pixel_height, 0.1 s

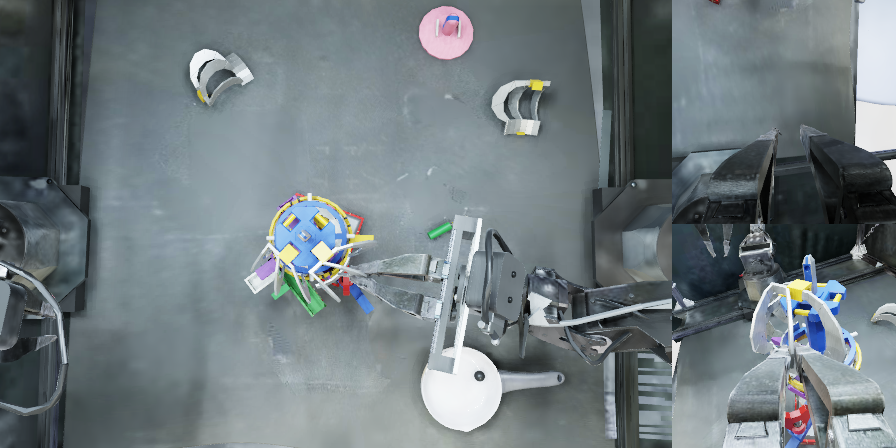R 26 482 -25, -97 18 18, 22 17 96, 2. L -292 477 -76, 39 90 -20, 2 -23 -97, 14. Camera 721, 0 100 6, 100 0 0

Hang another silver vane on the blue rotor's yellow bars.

R360280234495501507498 L044327244500500500501
